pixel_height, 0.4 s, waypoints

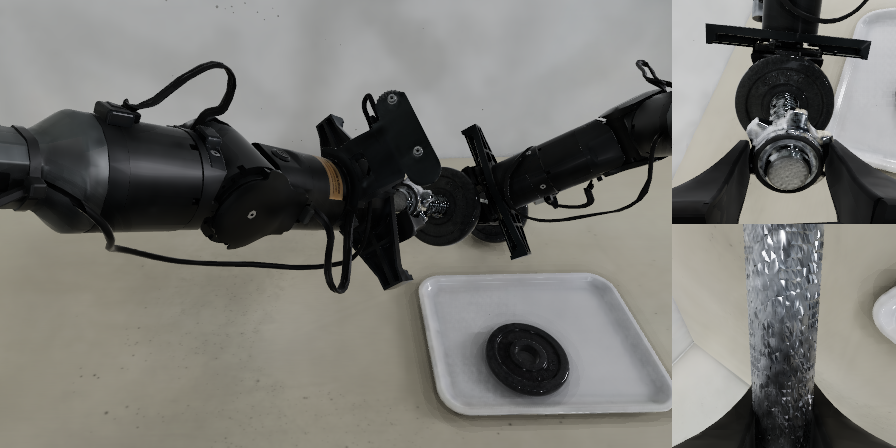R 129 373 442, -78 61 15, 28 55 -79, 22. L 60 289 358, 59 56 58, 34 48 -81, 46. Camera 487, -1 66 75, 100 2 0

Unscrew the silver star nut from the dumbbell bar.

R443213114500500500478 L401201200342358347495
